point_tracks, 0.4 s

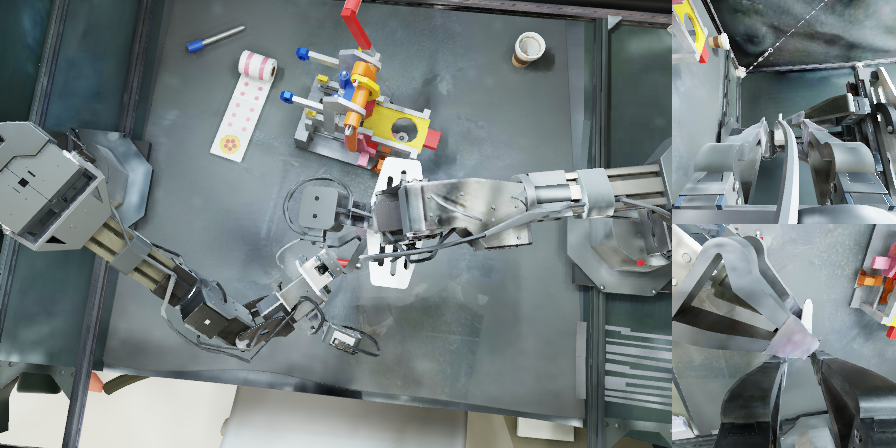R 73 10 708, -4 10 99, 14 -99 11, 17. L 47 7 712, 80 -59 6, 0 -10 -100, 28. Camera 919, 1 -19 -98
0: (405.2, 221.6, 0.589)
1: (388.3, 244.6, 0.706)
2: (391.7, 217.5, 0.710)
10: (299.0, 281.6, 0.704)
11: (371.6, 227.4, 0.687)
12: (369.1, 230.5, 0.736)

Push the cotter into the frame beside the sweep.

0: (405.1, 221.5, 0.589)
1: (389.0, 238.2, 0.707)
2: (390.9, 223.6, 0.709)
10: (299.6, 281.9, 0.706)
11: (372.1, 227.9, 0.689)
12: (369.6, 230.8, 0.737)
